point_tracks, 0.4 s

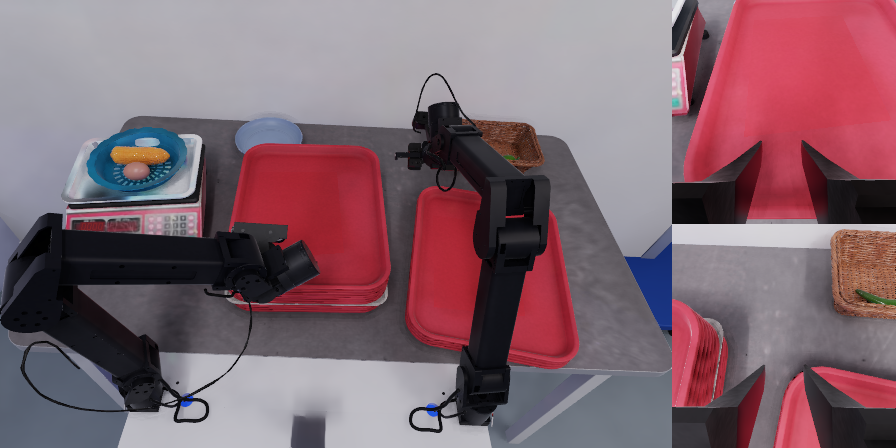R 216 -151 1049, -4 0 100, 100 2 4, 35. L -125 66 852, -5 -16 99, 100 4 6, 34. Camera 840, 4 -65 -76
0: (438.8, 153.3, 0.929)
1: (414.0, 161.3, 1.048)
2: (436.4, 161.8, 1.050)
10: (266.2, 274.1, 0.734)
11: (286.5, 257.9, 0.854)
12: (258.9, 256.9, 0.851)

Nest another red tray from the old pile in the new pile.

0: (392.9, 145.1, 0.948)
1: (373.6, 154.3, 1.067)
2: (395.9, 154.8, 1.069)
10: (214.7, 264.0, 0.746)
11: (243.2, 250.3, 0.865)
12: (215.5, 249.6, 0.863)
